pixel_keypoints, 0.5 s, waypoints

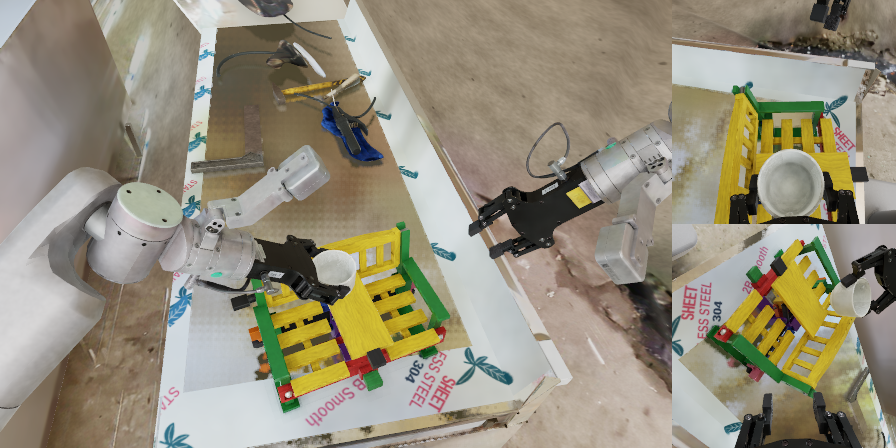R 204 18 560, -66 47 59, -71 -66 -26, 39. L -10 65 574, 71 21 67, 39 68 -63, 60. Camera 694, 0 -68 -73

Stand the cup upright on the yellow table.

R743449500668543501639497499 L445582540520617555509585510
